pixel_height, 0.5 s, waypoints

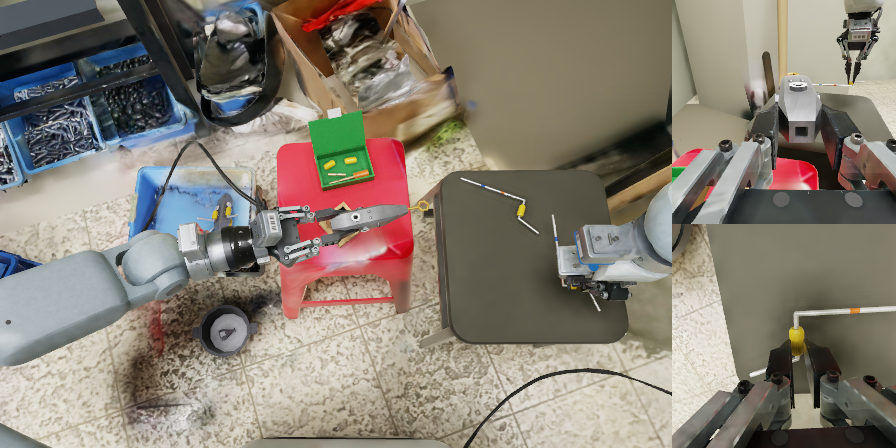R 381 791 154, 3 100 -3, 1 3 100, 10. L 10 720 237, 97 1 23, 23 -1 -97, 29. Camera 1285, -1 95 31, 100 1 0

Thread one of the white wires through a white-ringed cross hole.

R551294510501494503490 L349223564500500500471
